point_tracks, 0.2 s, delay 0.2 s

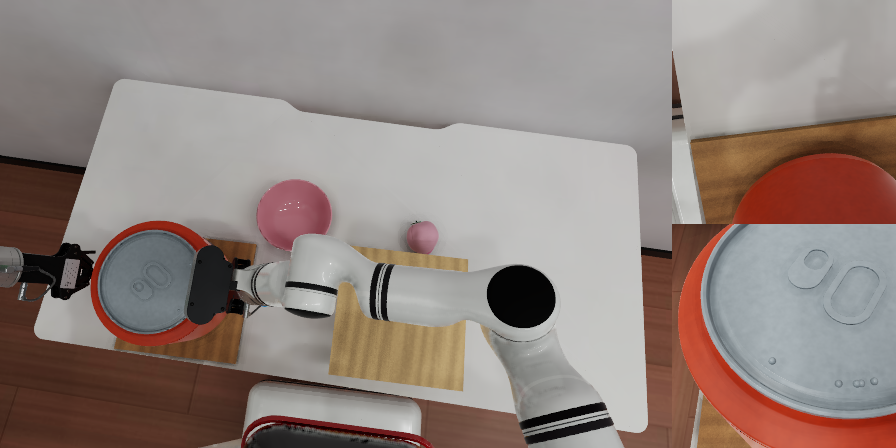R -184 106 790, -48 12 87, 10 -97 20, 0. L -407 85 787, 43 17 88, 13 -98 12, 0. Camera 829, 0 -29 -96
0: (250.8, 285.6, 0.686)
1: (227.7, 292.0, 0.788)
2: (229.4, 280.3, 0.792)
10: (24.6, 267.7, 0.681)
11: (98.3, 267.9, 0.788)
12: (96.1, 279.6, 0.786)

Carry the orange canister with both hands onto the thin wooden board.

0: (241.0, 286.1, 0.678)
1: (213.6, 292.1, 0.776)
2: (215.5, 280.2, 0.780)
10: (34.3, 267.7, 0.682)
11: (109.1, 267.9, 0.787)
12: (106.8, 279.6, 0.784)
